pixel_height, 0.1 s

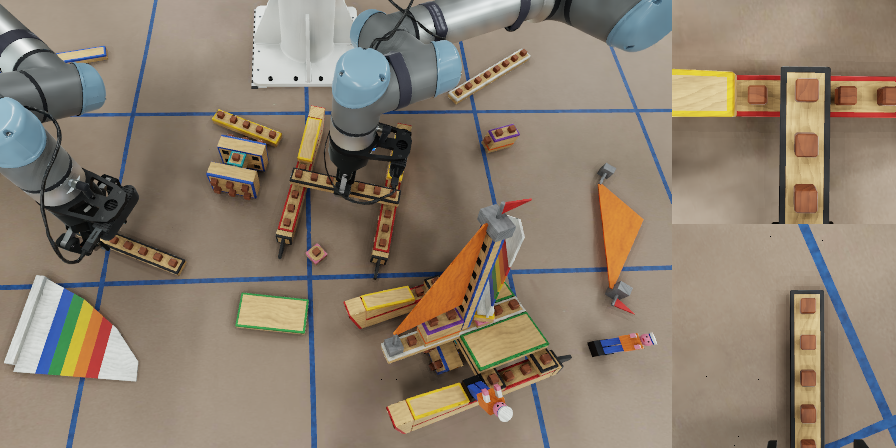R -373 740 306, 1 100 -1, -35 0 -94, 54. L 54 758 425, 0 100 0, -21 0 -98, 32. Camera 816, 4 91 41, 100 -5 0

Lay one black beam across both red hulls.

R112233076500500500499 L346186054500500500468
